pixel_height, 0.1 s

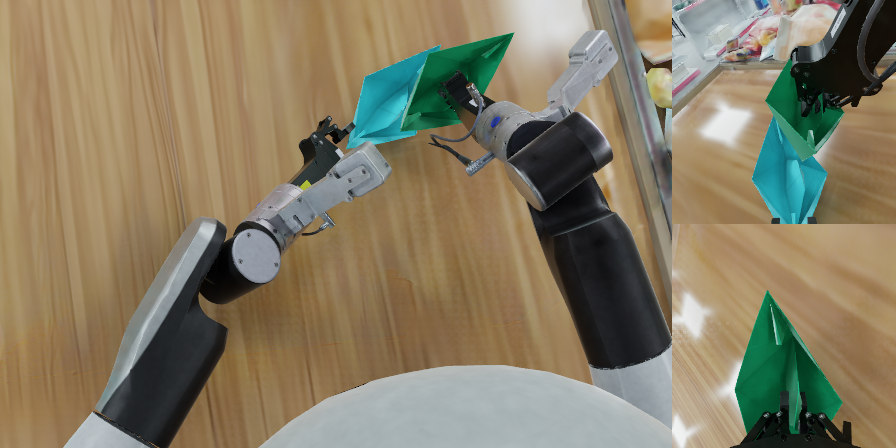R 138 937 358, -26 79 56, 54 60 -59, 7. L 21 974 310, 49 52 70, 63 33 -70, 25. Camera 1055, 0 98 21, 100 0 0

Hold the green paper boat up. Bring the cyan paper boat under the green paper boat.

R451097114500500500499 L365130072510509509498
